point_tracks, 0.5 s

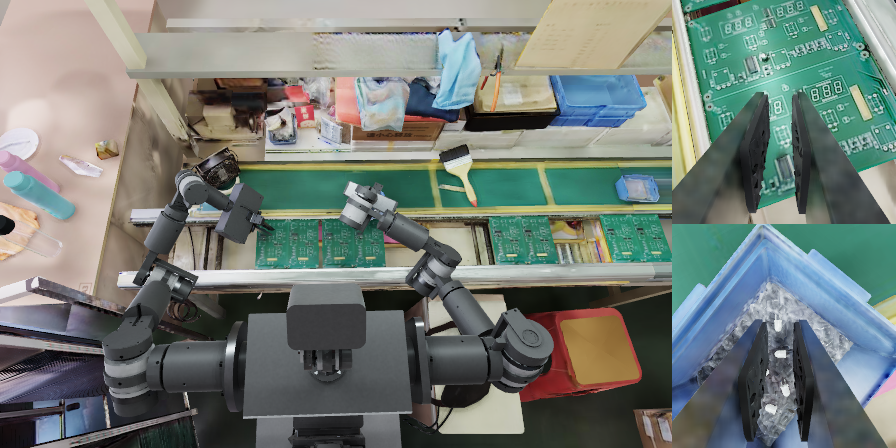R 123 -72 1264, 16 2 99, 90 42 -15, 12. L -213 21 1205, 57 44 69, -30 90 -32, 10. Camera 1302, 2 -37 -93
0: (371.0, 199.1, 1.145)
1: (369.2, 200.0, 1.266)
2: (378.1, 204.0, 1.261)
10: (239.3, 213.0, 1.122)
11: (266.2, 235.1, 1.200)
12: (269.7, 226.3, 1.210)

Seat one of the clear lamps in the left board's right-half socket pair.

0: (371.8, 199.5, 1.150)
1: (369.8, 200.5, 1.271)
2: (378.8, 204.5, 1.266)
10: (239.3, 213.0, 1.122)
11: (266.3, 235.0, 1.200)
12: (269.8, 226.4, 1.210)
